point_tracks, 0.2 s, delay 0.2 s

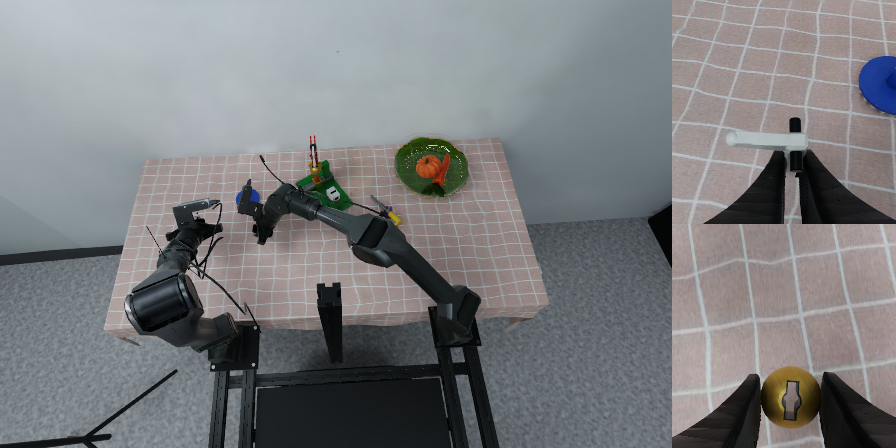R -230 15 1072, -44 37 82, 11 -89 45, 32. L -387 -2 1023, -13 -32 94, 98 -18 8, 6. Camera 1011, -2 -46 -89
0: (271.0, 213.3, 0.973)
1: (257.5, 236.7, 1.060)
2: (261.0, 221.3, 1.083)
10: (190.0, 238.3, 0.910)
11: (205.2, 222.6, 1.024)
12: (195.9, 224.3, 1.022)

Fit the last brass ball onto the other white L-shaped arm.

0: (273.5, 216.7, 1.002)
1: (260.9, 234.8, 1.095)
2: (262.0, 229.0, 1.105)
10: (189.9, 238.3, 0.910)
11: (204.1, 222.8, 1.024)
12: (197.0, 224.1, 1.022)
